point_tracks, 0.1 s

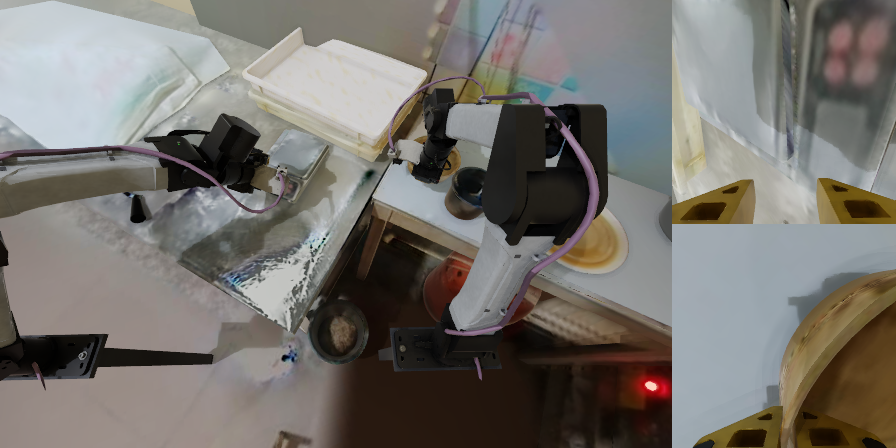R 237 -133 723, 11 23 97, 40 -90 17, 4. L -180 -135 666, 23 -20 95, -27 93 27, 28. Camera 615, 0 -46 -89
0: (435.6, 152.4, 0.607)
1: (422.9, 178.2, 0.721)
2: (425.9, 170.6, 0.725)
10: (234.3, 170.0, 0.552)
11: (261.1, 178.8, 0.672)
12: (265.0, 159.7, 0.660)

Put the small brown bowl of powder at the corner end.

0: (437.2, 149.2, 0.597)
1: (424.4, 175.3, 0.711)
2: (427.0, 168.7, 0.714)
10: (234.3, 170.0, 0.552)
11: (261.1, 178.8, 0.673)
12: (265.0, 159.6, 0.660)
